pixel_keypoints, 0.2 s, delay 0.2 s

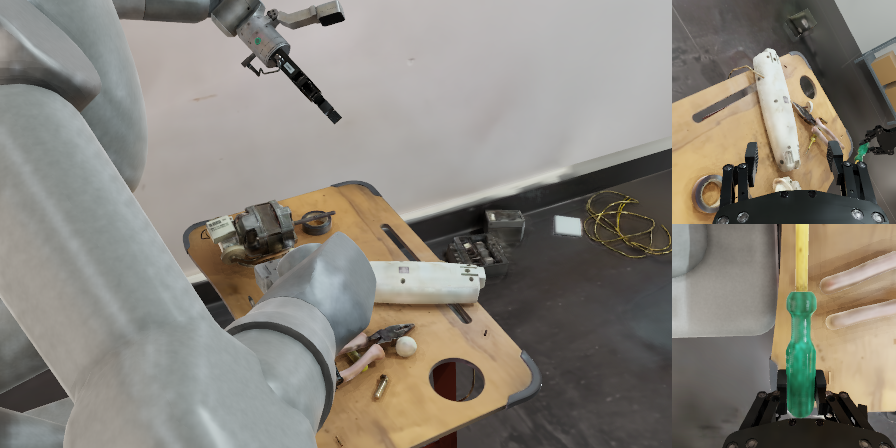R -42 229 876, -9 63 77, 91 -25 32, 22. L -13 -195 1165, 64 73 -22, -22 -9 -97, 59. Camera 795, 0 -79 -62

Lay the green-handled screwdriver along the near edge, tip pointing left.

R475722524462789525476781517 L449259500487321498498340502
